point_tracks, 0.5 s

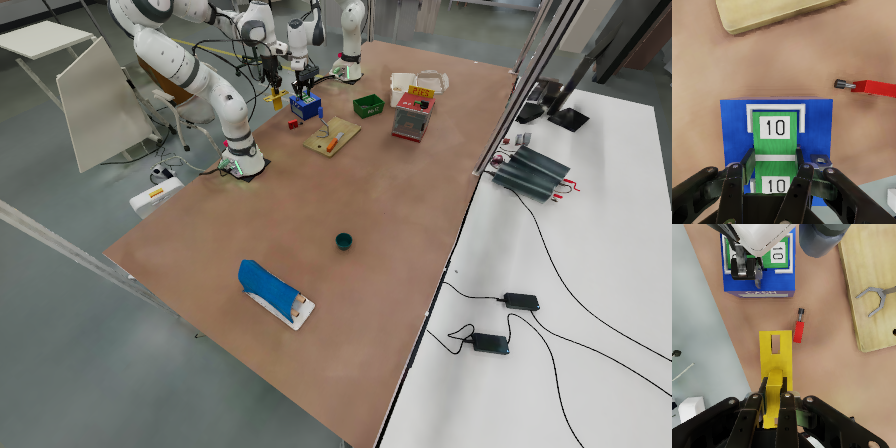R -305 -675 1324, 1 59 81, 66 61 -45, 17. L -179 -735 1504, 2 58 81, -76 53 -36, 49. Camera 891, -2 -58 -81
0: (270.7, 65.0, 1.227)
1: (273.7, 89.2, 1.333)
2: (277.7, 92.0, 1.316)
10: (302.3, 74.3, 1.407)
11: (300.0, 98.3, 1.492)
12: (309.7, 94.0, 1.517)

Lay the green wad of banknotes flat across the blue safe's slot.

0: (270.6, 65.0, 1.227)
1: (274.6, 89.8, 1.329)
2: (276.8, 91.3, 1.320)
10: (302.3, 74.4, 1.406)
11: (298.9, 98.8, 1.488)
12: (310.7, 93.6, 1.519)
